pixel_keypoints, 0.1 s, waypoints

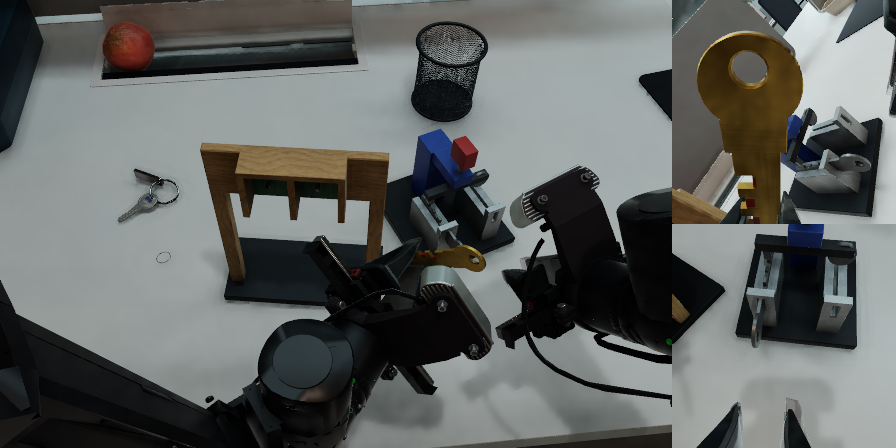R 179 47 609, -38 -11 92, 86 -41 30, 25. L 68 30 569, 51 -65 57, 55 75 37, 16. Camera 611, 0 -60 -80

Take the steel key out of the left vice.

R745614549639570540681542538 L506718498574567494559544506
